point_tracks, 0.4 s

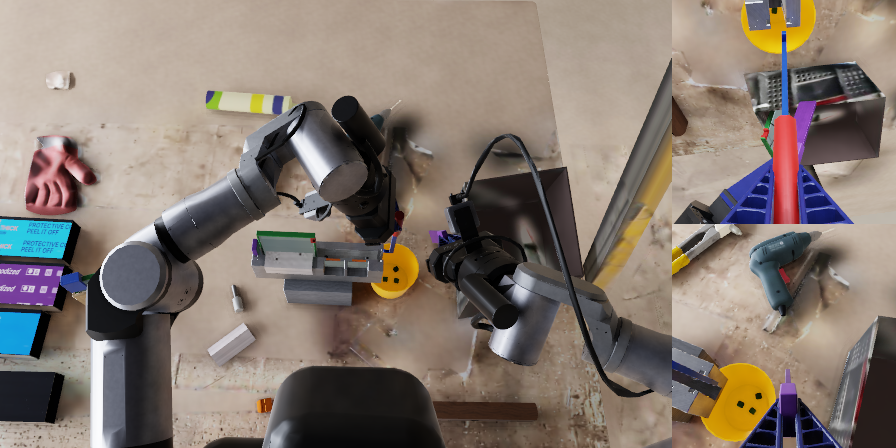R 191 24 979, -23 -37 90, 94 -33 11, 10. L 100 -1 919, 38 33 86, 7 -94 33, 16. Camera 1173, -1 -41 -91
0: (475.8, 267.6, 0.871)
1: (436.8, 240.5, 0.977)
2: (452.4, 234.8, 0.981)
10: (373.2, 196.1, 0.815)
11: (397.0, 213.0, 0.925)
12: (396.3, 233.5, 0.913)

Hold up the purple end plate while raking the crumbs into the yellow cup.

0: (486.6, 282.5, 0.881)
1: (444.2, 240.8, 0.970)
2: (454.4, 237.0, 0.974)
10: (356.7, 218.3, 0.802)
11: (393.2, 218.4, 0.904)
12: (392.9, 230.6, 0.903)
